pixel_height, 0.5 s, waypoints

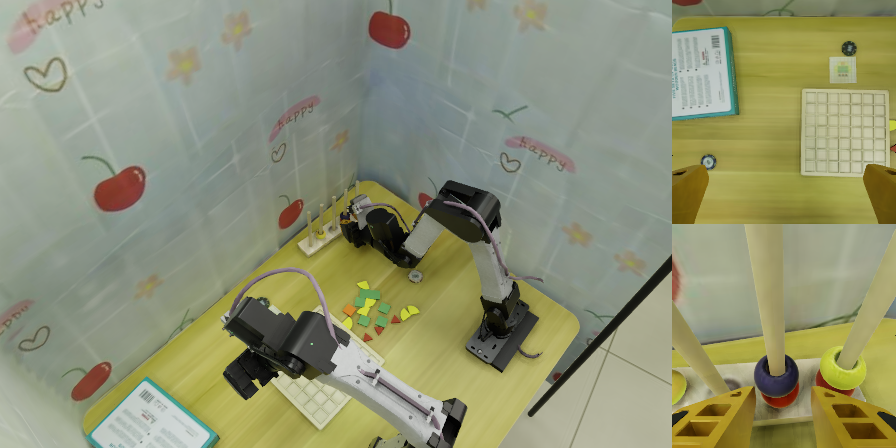R 40 1162 888, -54 37 76, 81 -1 58, 32. L -134 891 378, -37 87 32, 66 1 75, 94. Camera 1211, 0 80 60, 100 0 0

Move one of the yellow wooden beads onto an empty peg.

R341238059502492503500 L261355321500500500500
